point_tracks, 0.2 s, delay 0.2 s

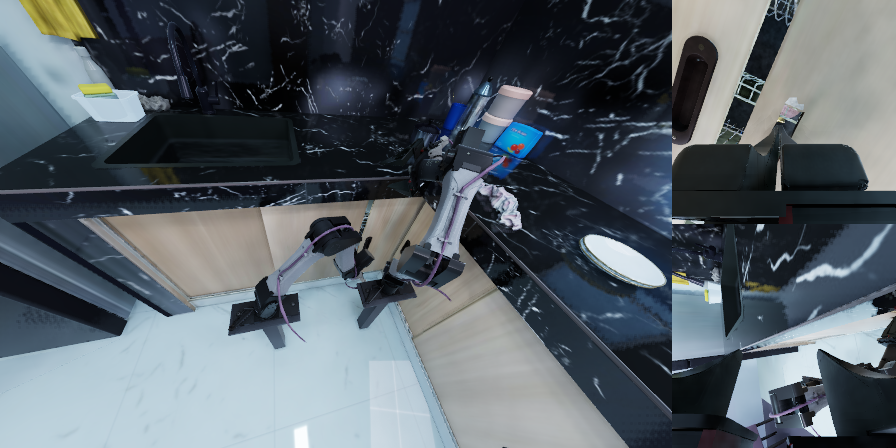R 167 -157 587, -65 -29 70, 41 64 65, 86. L 63 115 944, 4 -24 97, -93 35 13, 0. Camera 335, 11 -68 -72
0: (427.6, 178.7, 0.503)
1: (385.5, 159.2, 0.553)
2: (393.1, 187.0, 0.622)
10: (349.3, 256.7, 0.827)
11: (346.7, 247.5, 0.945)
12: (350.4, 246.2, 0.942)

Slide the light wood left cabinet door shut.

0: (427.6, 178.7, 0.503)
1: (385.4, 159.0, 0.553)
2: (393.1, 187.1, 0.622)
10: (352.7, 254.0, 0.823)
11: (351.5, 245.1, 0.940)
12: (355.2, 243.6, 0.936)
